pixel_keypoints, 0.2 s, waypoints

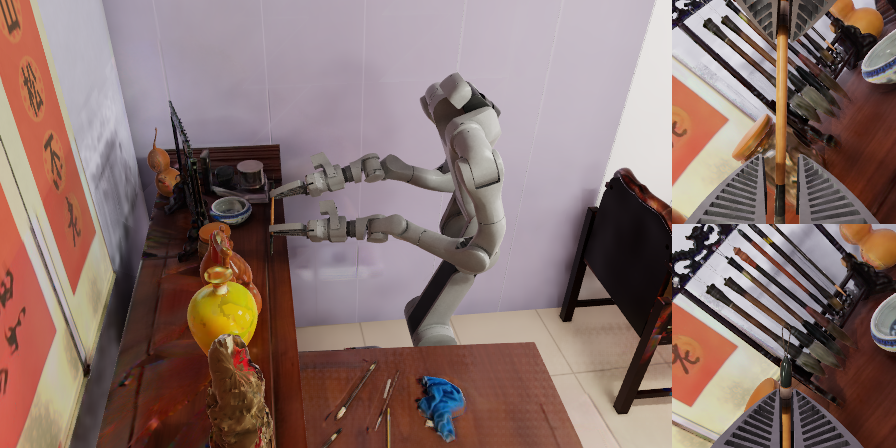R -205 -98 1969, -96 27 4, 11 27 96, 8. L -200 20 1935, -99 2 12, 12 27 95, 29. Camera 1486, 0 -83 -56

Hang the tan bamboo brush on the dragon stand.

R468439499434453501435455496 L480508500446513502442505498
